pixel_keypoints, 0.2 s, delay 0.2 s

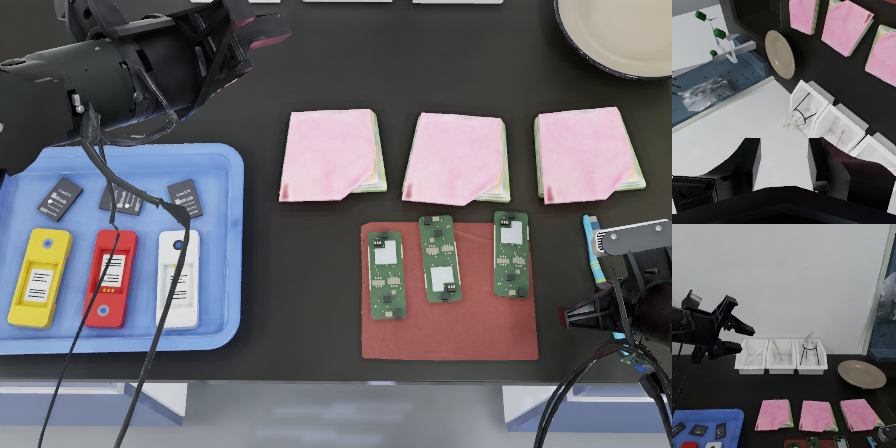R 313 77 827, -4 -9 99, -98 19 -3, 0. L -66 -138 562, 65 -36 67, -61 29 74, 40. Camera 854, -1 -38 -93

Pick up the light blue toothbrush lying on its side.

R835636495794588494776593495 L285288500395263503439205497
